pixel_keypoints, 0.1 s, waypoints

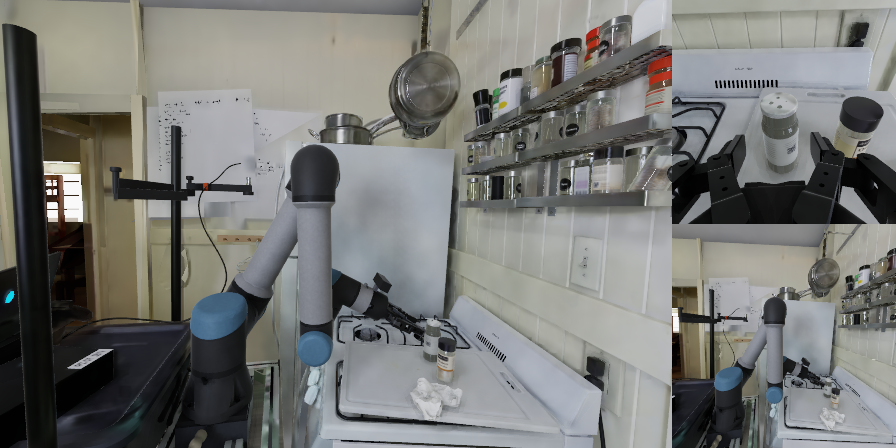R 222 284 769, 88 46 8, 5 8 -100, 58. Camera 461, 4 -100 -7

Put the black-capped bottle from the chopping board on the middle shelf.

R540620498572639503582658491
